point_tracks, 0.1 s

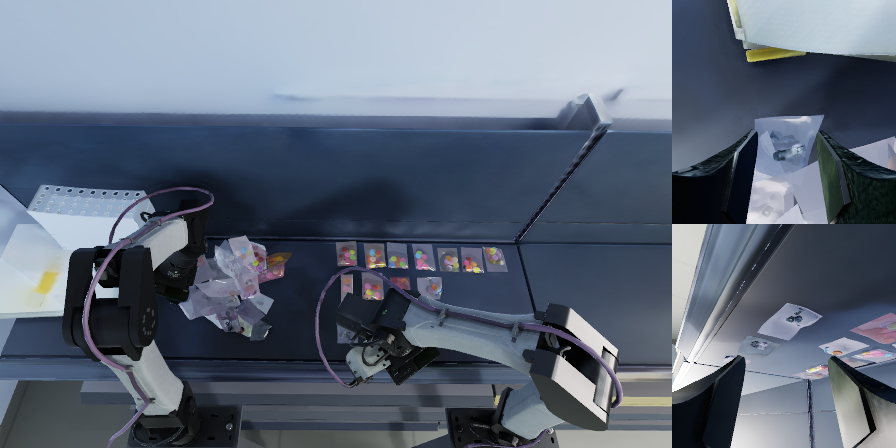R 165 233 839, 22 40 89, -53 -72 45, 68. L -365 151 927, -58 51 63, -1 -78 63, 48. Camera 898, 2 -53 -85
0: (413.3, 326.7, 0.732)
1: (429.7, 355.2, 0.819)
2: (403.3, 319.3, 0.859)
10: (194.7, 266.5, 0.851)
11: (179.4, 277.2, 0.948)
12: (172.2, 303.6, 0.906)

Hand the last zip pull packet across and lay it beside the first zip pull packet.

0: (413.3, 326.7, 0.732)
1: (429.7, 355.2, 0.819)
2: (403.2, 319.2, 0.859)
10: (189.5, 265.8, 0.849)
11: (174.6, 277.1, 0.946)
12: (167.4, 302.5, 0.905)
